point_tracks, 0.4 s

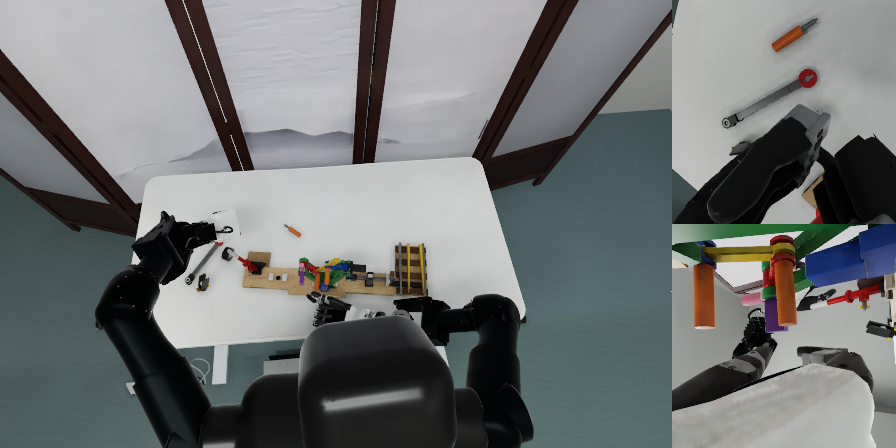R -70 191 1083, -73 -67 -13, -50 40 76, 20, tips -18 142 185, -14 179 189, -25 143 149, -46 148 144, -68 151 138. L -334 42 1141, -38 48 79, 79 -28 55, 30, tips 44 118 189, 44 186 194, 49 130 149, 69 135 140, 89 138 130. Camera 1143, 0 -47 -88
0: (342.5, 322.4, 1.098)
1: (313.8, 292.2, 1.067)
2: (307.1, 296.2, 1.098)
3: (-0.018, 0.142, 0.185)
4: (-0.014, 0.179, 0.189)
5: (-0.025, 0.143, 0.149)
6: (-0.046, 0.148, 0.144)
7: (-0.068, 0.151, 0.138)
10: (226.2, 217.8, 1.046)
11: (227.5, 236.0, 1.154)
12: (211.1, 241.1, 1.127)
13: (0.044, 0.118, 0.189)
14: (0.044, 0.186, 0.194)
15: (0.049, 0.130, 0.149)
16: (0.069, 0.135, 0.140)
17: (0.089, 0.138, 0.130)

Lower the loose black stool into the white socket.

0: (342.5, 322.5, 1.098)
1: (314.4, 292.0, 1.065)
2: (306.5, 296.7, 1.101)
3: (-0.018, 0.142, 0.184)
4: (-0.014, 0.178, 0.189)
10: (210.8, 227.1, 1.056)
11: (216.1, 247.9, 1.162)
12: (197.8, 254.7, 1.129)
